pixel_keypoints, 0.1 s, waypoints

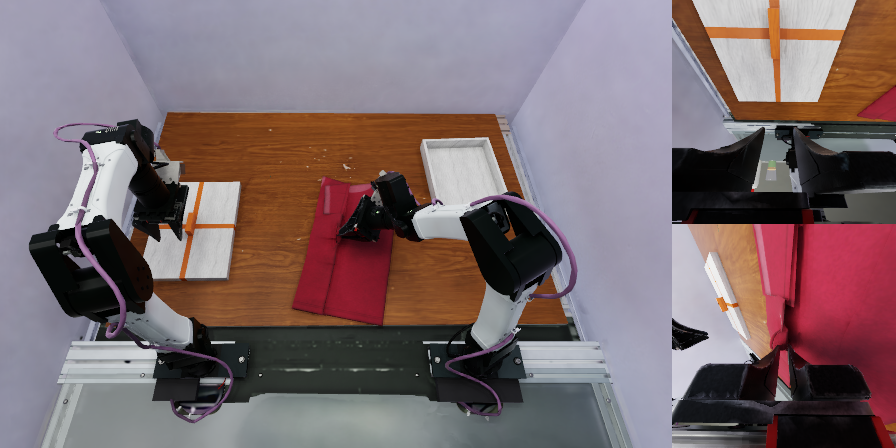R 20 21 913, -68 4 73, 65 47 59, 11. L -372 21 781, -1 50 86, 100 0 2, 44. Camera 844, 2 -49 -87

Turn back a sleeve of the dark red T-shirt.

R543504496504500494508505488 L310470499348514500321514499
